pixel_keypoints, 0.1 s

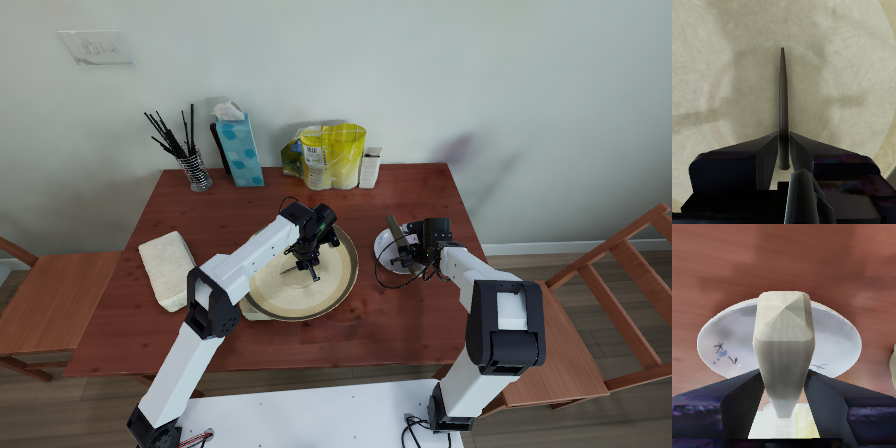R 217 89 900, -15 8 99, -96 21 -16, 31. L -93 112 872, -11 47 87, -39 -83 40, 9. Camera 831, 0 -63 -77

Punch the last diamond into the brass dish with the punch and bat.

R590548507575545504570547509 L468535505466556501469566506
